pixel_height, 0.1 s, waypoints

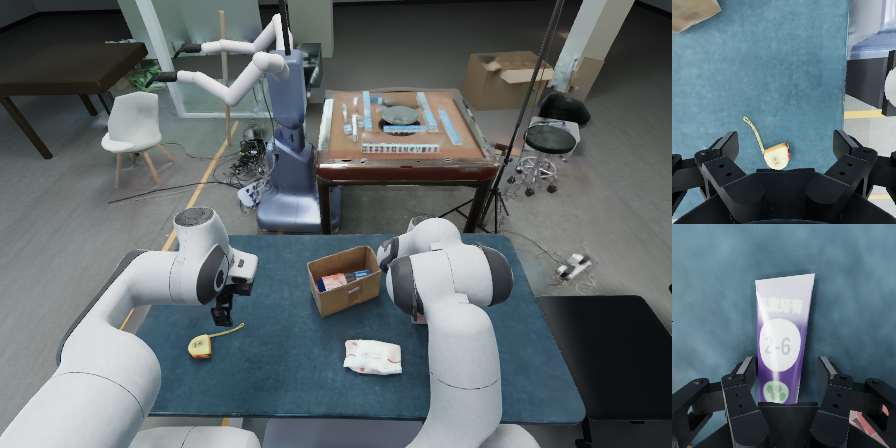R 256 1050 709, 3 100 -1, 78 -3 -62, 55. L -283 747 443, -3 100 1, -4 0 -100, 85. Camera 1072, -2 71 70, 100 3 0

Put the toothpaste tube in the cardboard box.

R411284021500501504459
